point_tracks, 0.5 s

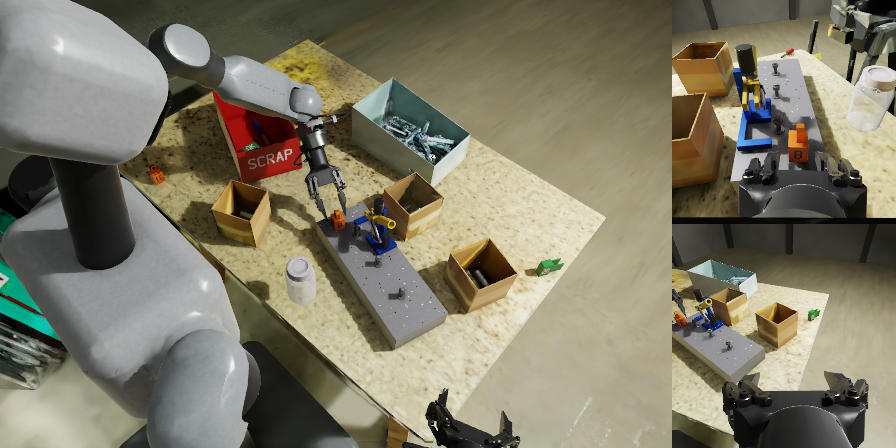R 222 287 788, 32 -23 92, 92 30 -25, 89. L -2 -25 1246, 31 95 6, -92 31 -24, 49. Camera 1045, 0 -61 -79
0: (468.9, 452.0, 0.678)
1: (441.2, 389.7, 0.802)
2: (508.6, 416.5, 0.775)
10: (320.5, 169.0, 1.238)
11: (322.6, 218.5, 1.237)
12: (347.7, 210.0, 1.254)

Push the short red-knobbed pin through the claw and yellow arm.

10: (323.0, 176.6, 1.239)
11: (324.8, 226.1, 1.237)
12: (350.2, 217.5, 1.254)
